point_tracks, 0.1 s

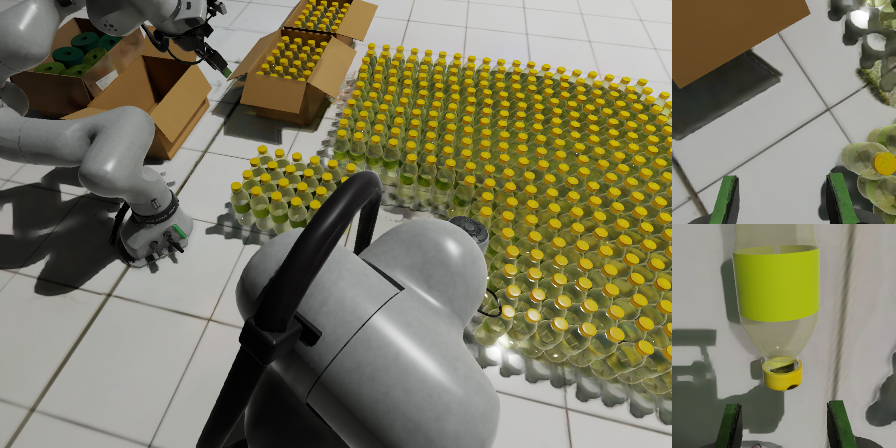R 228 217 905, 0 61 79, 98 14 -11, 52. L -321 -433 1028, 32 25 91, 71 57 -41, 52. Camera 953, 0 -59 -81
0: (440.0, 289.6, 0.810)
1: (414.3, 310.1, 0.909)
2: (443.8, 315.0, 0.901)
10: (191.6, 38.2, 0.919)
11: (228.7, 74.0, 1.013)
12: (213.5, 63.6, 1.043)

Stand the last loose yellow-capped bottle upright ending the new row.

0: (439.8, 289.7, 0.810)
1: (414.1, 310.1, 0.909)
2: (443.7, 315.0, 0.902)
10: (194.9, 37.7, 0.917)
11: (232.0, 73.6, 1.011)
12: (217.5, 62.9, 1.041)
